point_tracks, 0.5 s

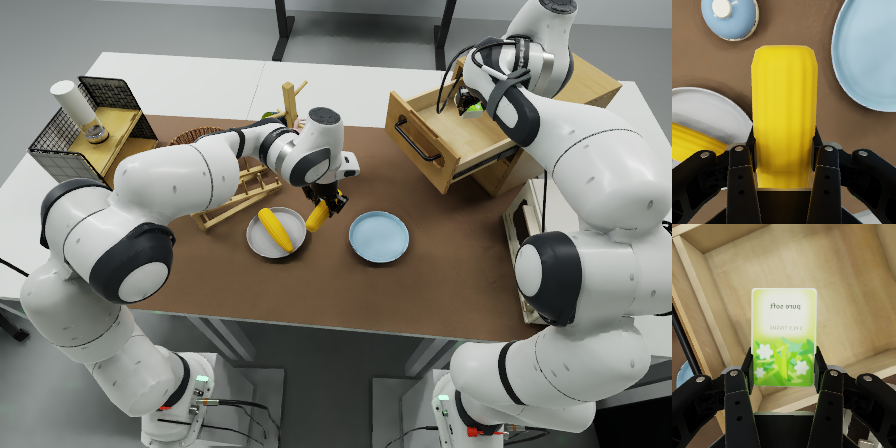R 353 -297 952, -9 23 97, 99 -9 11, 50. L -33 -40 1052, -1 55 83, 86 43 -27, 42. Camera 998, 0 -54 -84
0: (494.3, 82.4, 0.836)
1: (458.3, 111.1, 0.948)
2: (483.7, 109.6, 0.956)
10: (324.2, 183.4, 0.953)
11: (333.9, 214.8, 1.044)
12: (315.6, 205.7, 1.061)

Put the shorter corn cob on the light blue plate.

0: (494.3, 82.2, 0.836)
1: (465.5, 110.5, 0.950)
2: (476.4, 109.9, 0.954)
10: (354.8, 189.3, 0.966)
11: (355.6, 217.0, 1.063)
12: (350.3, 212.7, 1.071)
